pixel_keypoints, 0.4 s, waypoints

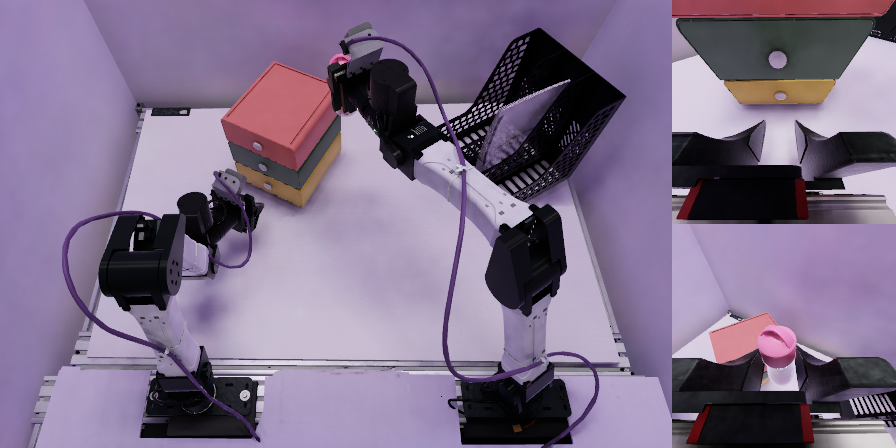R 7 -282 891, -46 -74 48, 88 -44 17, 43. L -195 -53 1091, 47 -62 63, 88 40 -25, 45. Camera 972, -1 -50 -86

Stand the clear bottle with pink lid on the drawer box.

R489328521444276504453269499 L385515500429475499404457501
